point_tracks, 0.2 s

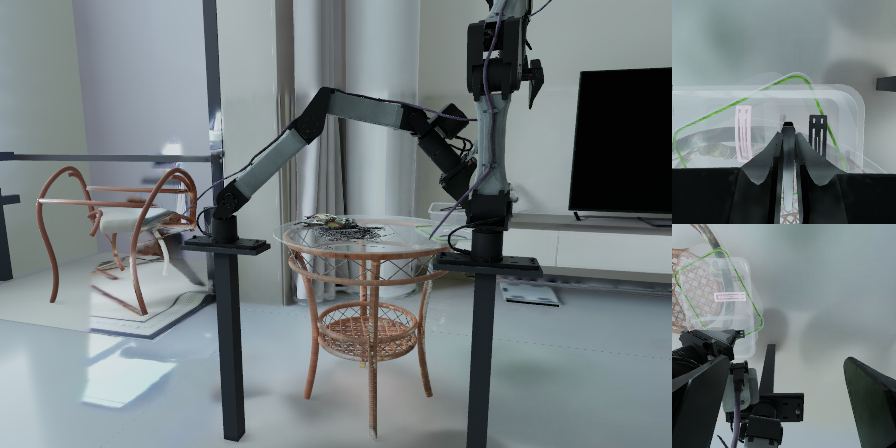R 431 -298 1112, 21 69 69, 95 1 -30, 87. L 331 -58 1146, 69 72 8, -26 34 -90, 8. Camera 252, 0 -98 -18
0: (512.6, 58.1, 1.029)
1: (487.0, 105.5, 1.128)
2: (533.1, 102.4, 1.096)
10: (434.1, 166.9, 1.137)
11: (465.5, 203.0, 1.133)
12: (465.5, 199.6, 1.159)

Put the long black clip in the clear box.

0: (512.6, 58.0, 1.029)
1: (487.0, 105.4, 1.128)
2: (533.2, 102.3, 1.096)
10: (437.0, 177.7, 1.142)
11: (466.4, 214.6, 1.144)
12: (466.3, 211.7, 1.164)
